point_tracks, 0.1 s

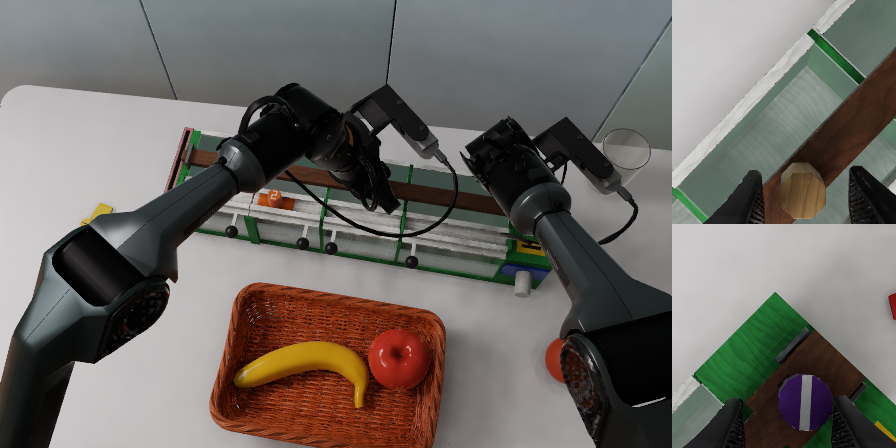R 258 -30 898, 39 14 91, 55 75 -35, 37. L 42 -66 914, 29 20 94, 59 73 -34, 32. Camera 939, 0 -41 -91
0: (518.6, 183.5, 0.788)
1: (517.4, 185.5, 0.908)
2: (545.8, 217.7, 0.887)
10: (342.6, 148.1, 0.802)
11: (379.3, 189.2, 0.905)
12: (355.6, 161.5, 0.923)

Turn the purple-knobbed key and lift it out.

0: (521.2, 188.4, 0.799)
1: (520.7, 191.0, 0.918)
2: (548.1, 222.4, 0.898)
10: (343.9, 151.1, 0.810)
11: (380.3, 191.5, 0.913)
12: (357.1, 163.9, 0.931)
